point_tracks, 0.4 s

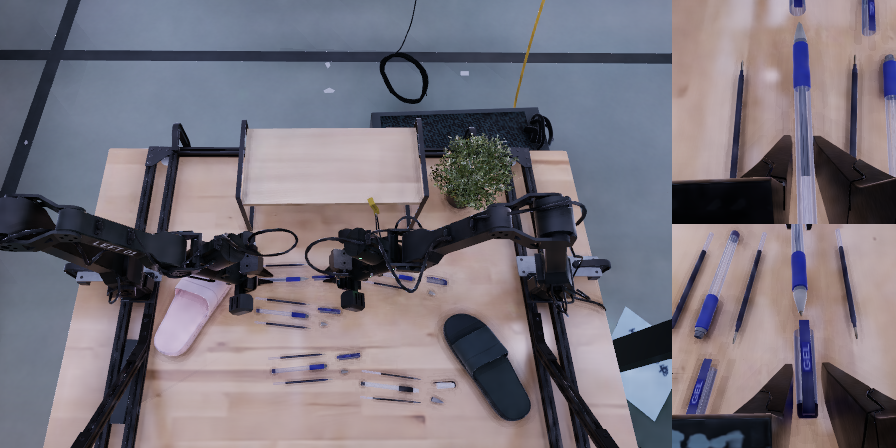R -18 119 1049, -72 30 62, -3 -91 40, 14. L -152 123 1045, 67 28 69, 4 91 -41, 9. Camera 1051, 1 -41 -91
0: (369.1, 263.9, 0.974)
1: (328.3, 284.5, 1.042)
2: (327.9, 269.9, 1.055)
10: (223.4, 267.7, 0.962)
11: (268.0, 285.5, 1.039)
12: (268.3, 273.0, 1.051)

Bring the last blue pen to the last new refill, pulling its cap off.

0: (372.4, 261.2, 0.995)
1: (332.5, 279.0, 1.066)
2: (332.2, 270.6, 1.074)
10: (224.3, 267.6, 0.961)
11: (269.1, 283.3, 1.039)
12: (269.2, 274.7, 1.047)
